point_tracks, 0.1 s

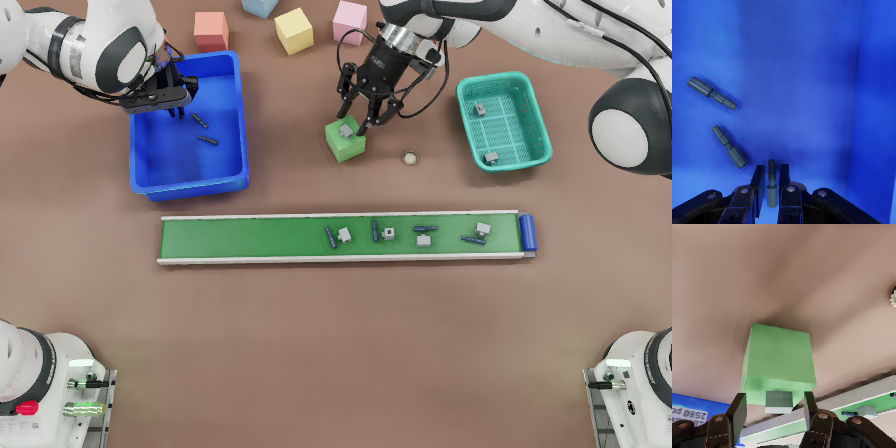R 32 -200 1090, -46 71 53, 71 65 -27, 49. L -337 -242 1160, 2 34 94, -98 18 -5, 13. Camera 1038, -2 -34 -94
0: (383.1, 70.1, 1.026)
1: (339.8, 111.9, 1.099)
2: (364.9, 133.1, 1.080)
10: (157.3, 74.5, 1.047)
11: (167.7, 109.9, 1.159)
12: (183.5, 107.3, 1.161)

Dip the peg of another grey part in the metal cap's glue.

0: (384.0, 72.8, 1.030)
1: (338.9, 113.0, 1.100)
2: (363.1, 134.9, 1.082)
10: (157.3, 74.4, 1.047)
11: (167.6, 109.9, 1.159)
12: (183.6, 107.3, 1.161)
